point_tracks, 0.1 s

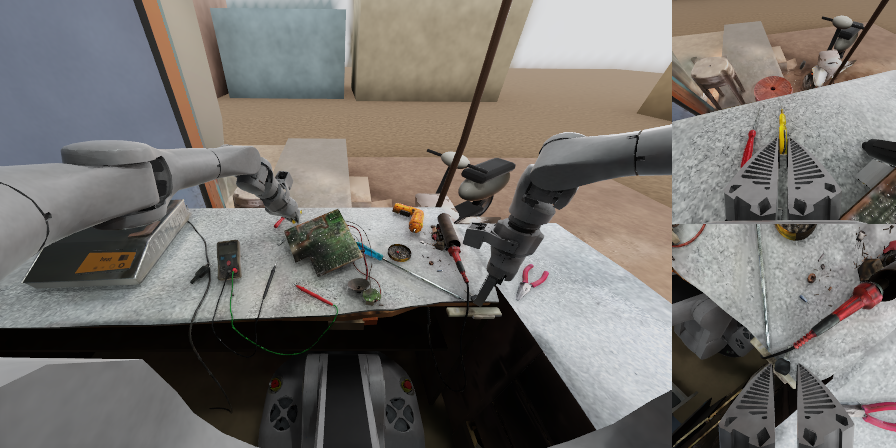R 398 196 672, -1 81 59, 65 -45 62, 41. L -157 -17 937, 15 33 93, 96 16 -21, 14. Base. Camera 573, 1 -81 -59
0: (499.1, 264.5, 0.601)
1: (478.4, 302.7, 0.654)
2: (484.7, 288.8, 0.691)
10: (283.9, 207.2, 0.826)
11: (298.9, 220.2, 0.934)
12: (290.6, 218.9, 0.941)
base: (0.000, 0.000, 0.000)

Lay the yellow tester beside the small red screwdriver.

0: (499.0, 265.0, 0.602)
1: (478.2, 303.4, 0.653)
2: (484.7, 289.1, 0.692)
10: (284.2, 208.0, 0.827)
11: (297.4, 220.7, 0.937)
12: (292.5, 219.8, 0.941)
